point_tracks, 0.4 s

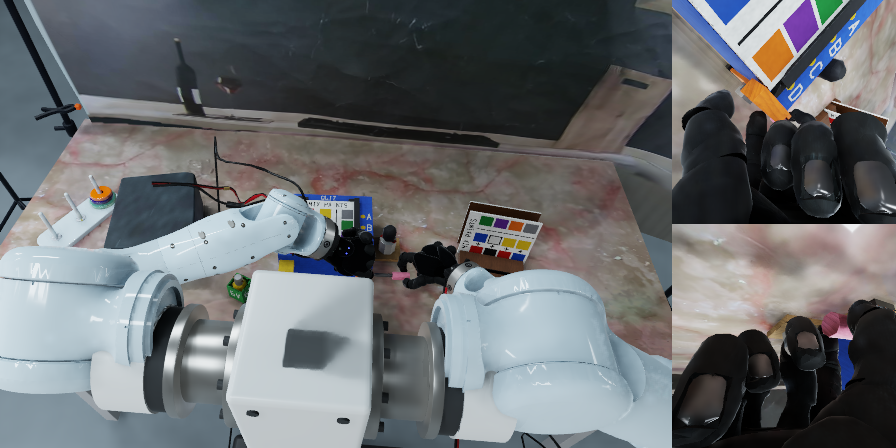R 147 115 1037, -68 45 58, -2 78 -63, 12, tips -22 -129 201, -1 -152 184, -7 -127 124, 12 -123 117, 18 -112 91. L 35 92 986, -4 49 87, 100 -3 6, 24, tips -7 130 209, 8 152 198, 4 121 123, 13 120 110, 28 119 94. Camera 915, 3 -64 -77
0: (445.1, 253.1, 0.968)
1: (401.2, 269.4, 1.047)
2: (402.1, 281.3, 1.027)
3: (-0.022, -0.129, 0.201)
4: (-0.001, -0.152, 0.184)
5: (-0.007, -0.127, 0.124)
6: (0.012, -0.123, 0.117)
7: (0.018, -0.112, 0.091)
10: (357.1, 241.4, 0.882)
11: (362.9, 266.8, 0.988)
12: (342.2, 267.5, 0.985)
13: (-0.007, 0.130, 0.209)
14: (0.008, 0.152, 0.198)
15: (0.004, 0.121, 0.123)
16: (0.013, 0.120, 0.110)
17: (0.028, 0.119, 0.094)

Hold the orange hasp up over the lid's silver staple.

0: (441.1, 253.3, 0.967)
1: (397.6, 271.7, 1.043)
2: (398.1, 279.3, 1.030)
10: (357.3, 241.0, 0.881)
11: (363.1, 266.6, 0.987)
12: (343.0, 267.4, 0.984)
